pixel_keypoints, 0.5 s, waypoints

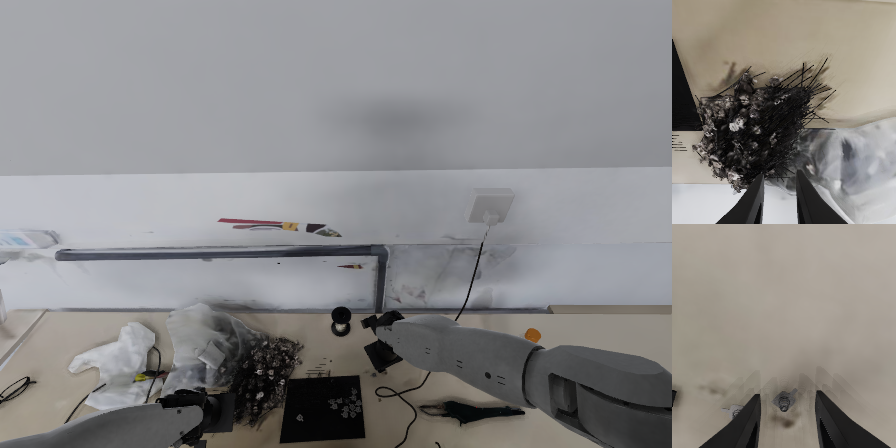R 129 390 931, -4 68 73, 90 -29 33, 33. L -250 405 714, -2 47 88, -100 3 -4, 20. Base. Camera 926, -1 -75 -66

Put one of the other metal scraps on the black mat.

R552681500540712502552703498 L366781502374781500395779500 B500500500
